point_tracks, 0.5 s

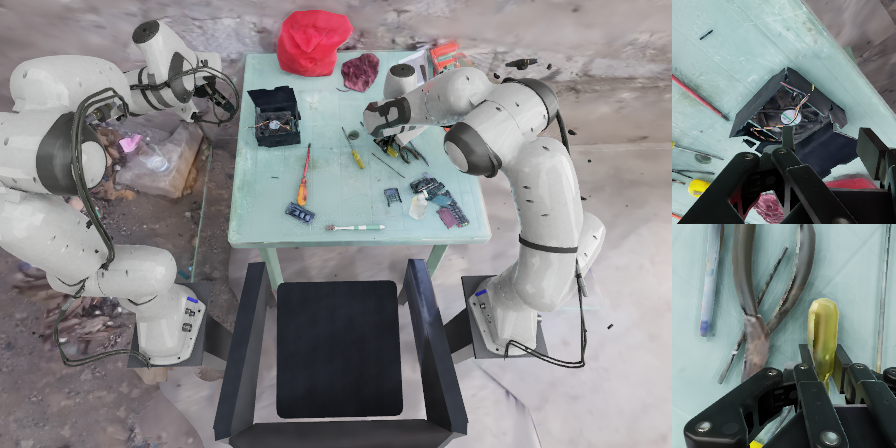R 180 -268 1376, 0 44 90, -76 58 -29, 21. L -330 -352 1176, 24 19 95, -73 -61 31, 55. Camera 1135, 0 -44 -90
0: (391.9, 124.5, 1.268)
1: (391.6, 144.2, 1.382)
2: (383.2, 150.4, 1.370)
10: (203.0, 85.2, 1.061)
11: (217.6, 99.9, 1.187)
12: (233.8, 112.9, 1.164)

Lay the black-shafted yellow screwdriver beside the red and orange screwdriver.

0: (386.6, 120.8, 1.226)
1: (384.8, 143.3, 1.336)
2: (380.2, 146.1, 1.331)
10: (203.0, 85.3, 1.061)
11: (217.6, 99.9, 1.187)
12: (233.7, 112.8, 1.164)
